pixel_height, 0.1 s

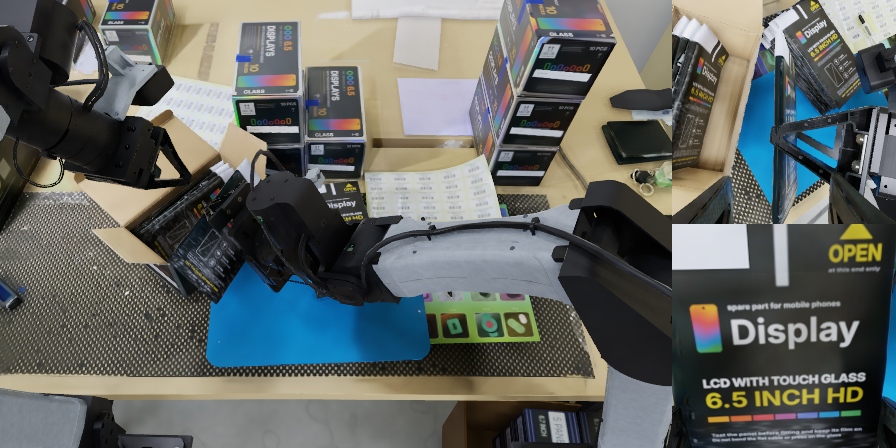R -130 594 401, -67 52 53, 48 85 -22, 92. L -193 478 403, 47 84 28, 84 -34 -41, 48. Camera 731, 1 82 57, 100 -1 0

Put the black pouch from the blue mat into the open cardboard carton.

R229206176507507518494 L176177248498505496497
